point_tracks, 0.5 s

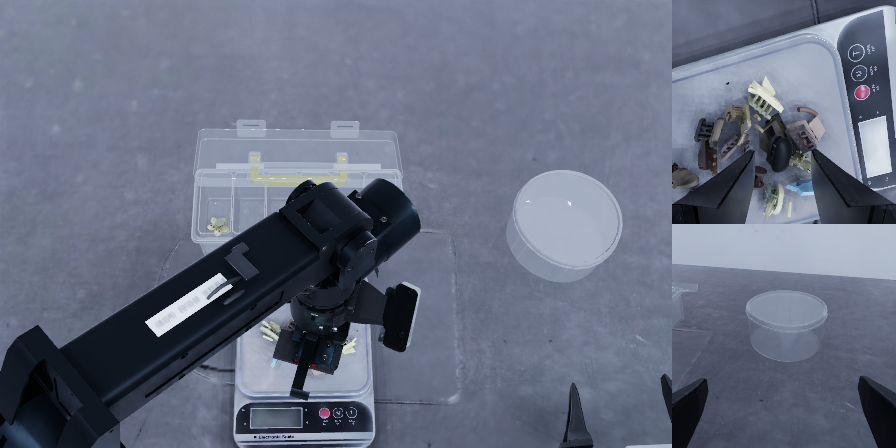R 276 165 807, -8 -77 64, 100 -7 4, 88. L -23 119 861, -6 48 88, -25 84 -48, 31. Camera 892, 4 -46 -89
0: (660.5, 516.2, 0.731)
1: (565.5, 398.0, 0.805)
2: (674.6, 389.7, 0.809)
10: (319.5, 291.4, 0.756)
11: (307.5, 361.3, 0.849)
12: (320.4, 316.4, 0.874)

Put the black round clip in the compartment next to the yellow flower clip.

10: (319.5, 289.6, 0.754)
11: (308.9, 356.9, 0.849)
12: (320.5, 316.5, 0.871)
